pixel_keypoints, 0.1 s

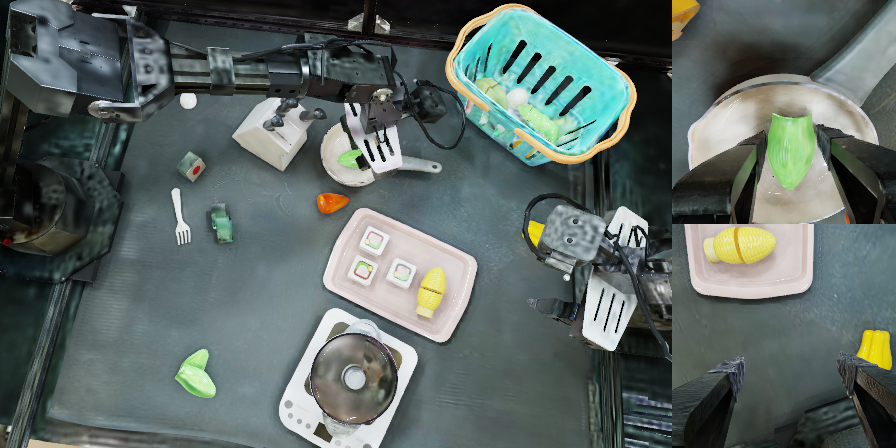R 267 70 551, -33 11 94, 43 -87 25, 62. L 43 -118 737, -1 27 96, 33 91 -25, 32. Camera 699, 1 -26 -96

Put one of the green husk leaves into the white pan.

R799584500697628499718537501 L529345506528415506519380504
